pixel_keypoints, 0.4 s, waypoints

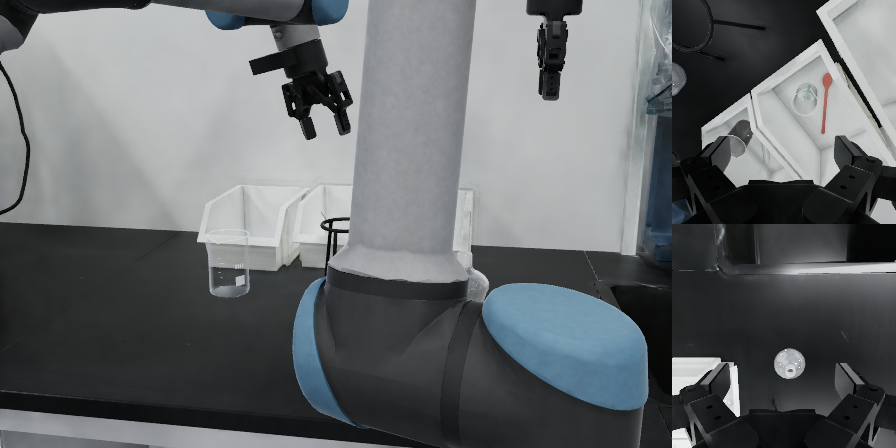R 303 -187 1072, 0 97 25, -20 24 -95, 85. L -15 -157 1297, 30 92 26, -65 0 76, 84. Camera 411, 0 -97 -25

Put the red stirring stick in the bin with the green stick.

R716175500708301502713310498 L467255489469360492509352488
